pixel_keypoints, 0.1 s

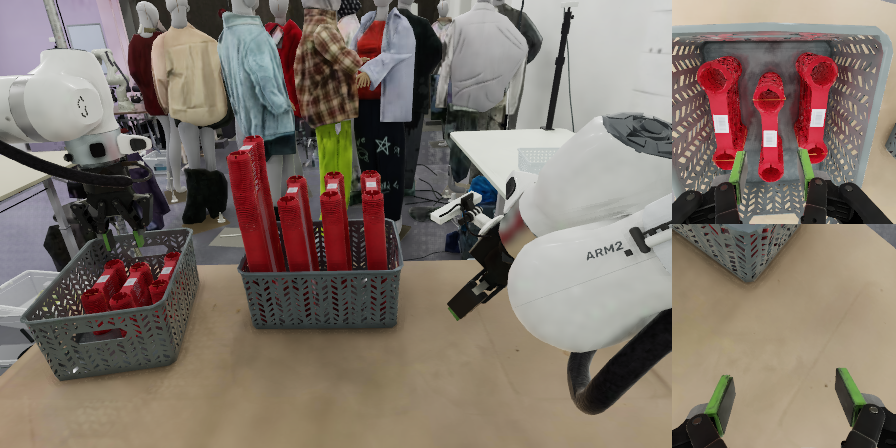R 211 112 616, -14 55 83, 80 -44 42, 81. L -410 37 788, 6 91 41, 99 -10 9, 44. Camera 507, -5 -90 -42

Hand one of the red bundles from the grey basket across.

L276478506309560506278565507
